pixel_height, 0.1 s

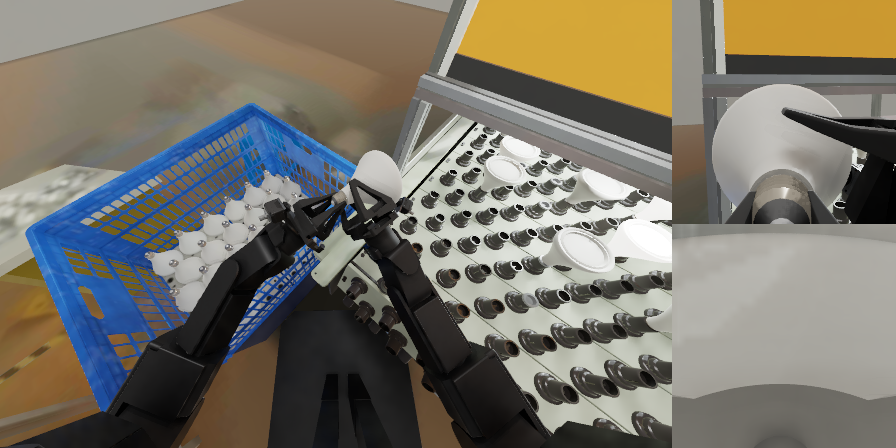R 23 293 234, -58 -42 70, -28 91 32, 75. L 2 295 214, 79 -28 54, 56 0 -83, 23. Base. Camera 587, 0 87 49, 100 0 0

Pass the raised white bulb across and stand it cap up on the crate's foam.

R348192294500500500510 L337201293500500499477 B500500500
